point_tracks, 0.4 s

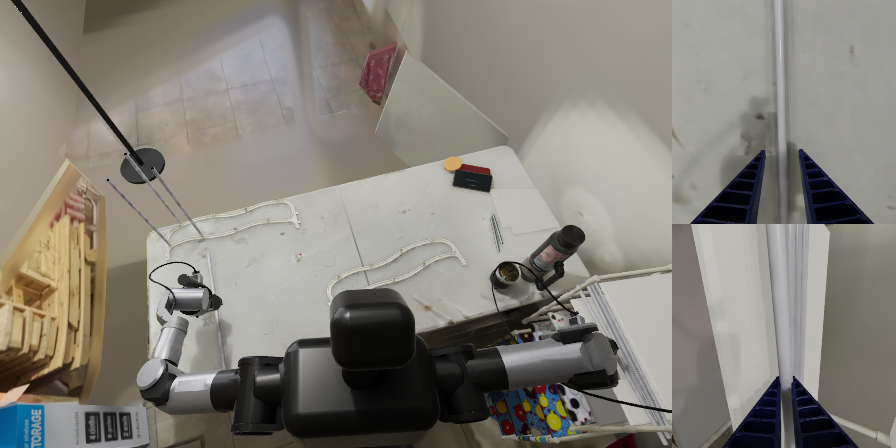R 863 389 1193, 85 5 52, 48 -49 -73, 11. L -459 311 1404, -4 27 96, 96 -25 11, 34. Camera 1447, -2 -47 -88
0: (592.6, 353.2, 1.130)
1: (606.6, 349.6, 1.205)
2: (616.7, 347.0, 1.182)
10: (201.4, 306.5, 1.289)
11: (218.5, 306.4, 1.407)
12: (204.0, 310.5, 1.401)

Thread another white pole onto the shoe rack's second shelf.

0: (590.4, 350.2, 1.138)
1: (606.4, 346.1, 1.208)
2: (612.8, 344.5, 1.193)
10: (201.4, 306.5, 1.289)
11: (218.6, 306.4, 1.407)
12: (203.9, 310.6, 1.401)
